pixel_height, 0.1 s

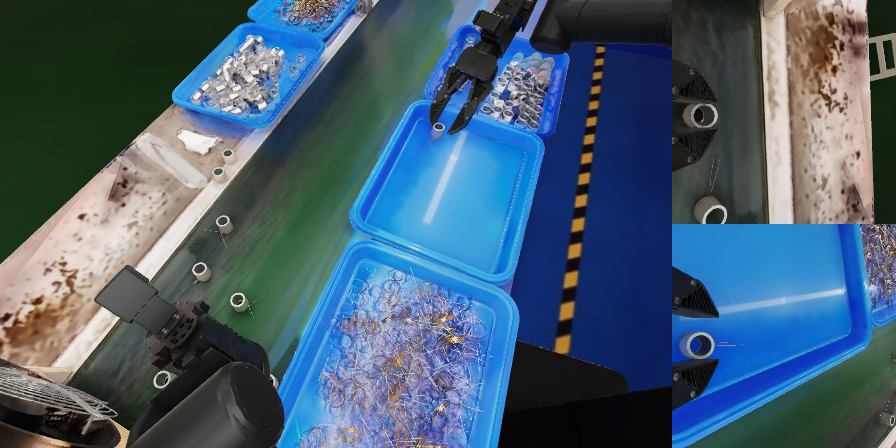R 228 551 589, -45 71 -55, -77 0 64, 39. L -273 565 160, -61 71 35, 50 0 87, 24. Camera 596, 0 85 52, 100 0 0

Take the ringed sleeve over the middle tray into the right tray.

R440117073500500500502 L160315062500501500490
